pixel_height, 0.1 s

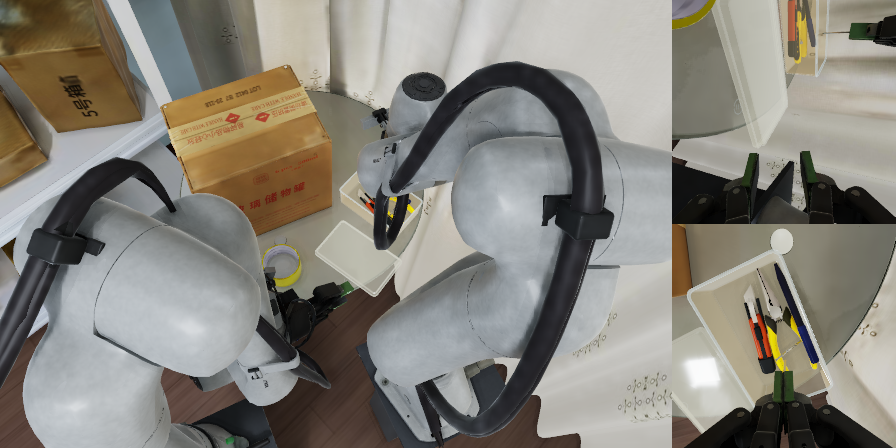R 130 942 563, -3 100 6, 88 0 47, 4. L 15 991 333, 75 38 54, 29 -92 25, 40. Camera 1055, 0 89 45, 100 0 0

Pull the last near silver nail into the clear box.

R393189090501500499496 L349299033501501502510
